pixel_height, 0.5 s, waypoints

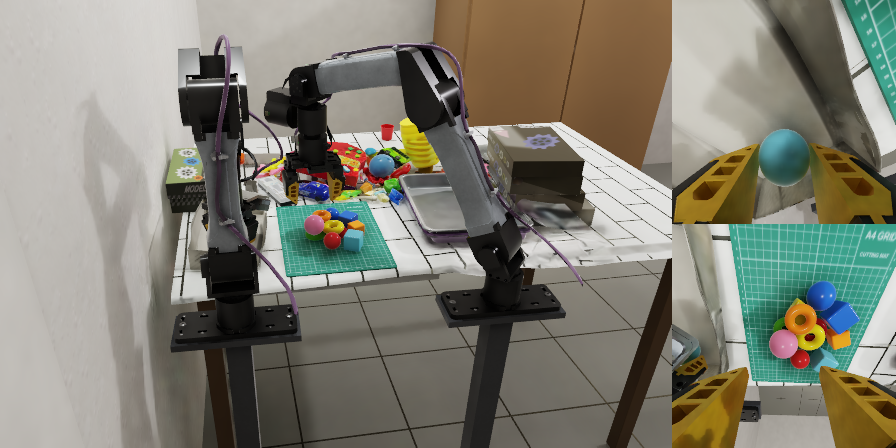R -46 497 1035, 0 100 0, 98 0 22, 66. L -211 572 974, 0 100 -2, 84 -1 -54, 44. Camera 603, 0 48 88, 100 0 0

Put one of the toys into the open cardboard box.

R314195108499500499499 L232242031501500500456
